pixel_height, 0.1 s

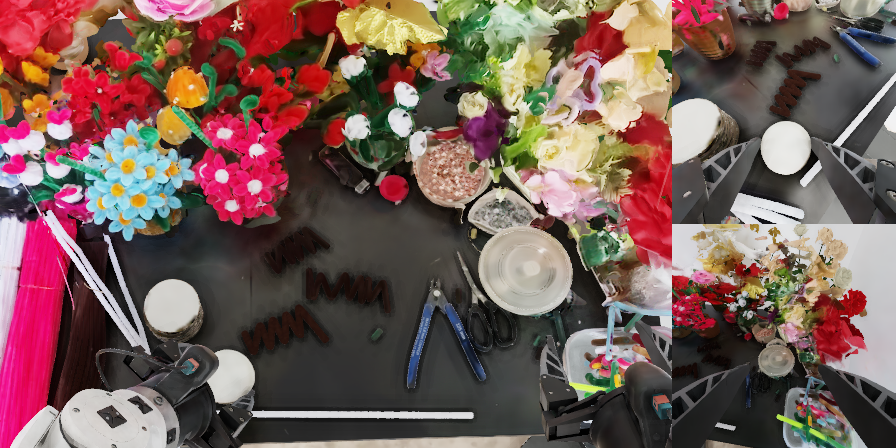R 238 872 173, -12 55 83, 99 -3 16, 82. L -124 1044 169, 39 83 40, 73 -1 -68, 62. Camera 1057, 0 95 31, 100 0 0

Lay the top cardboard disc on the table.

L225375020499504501512
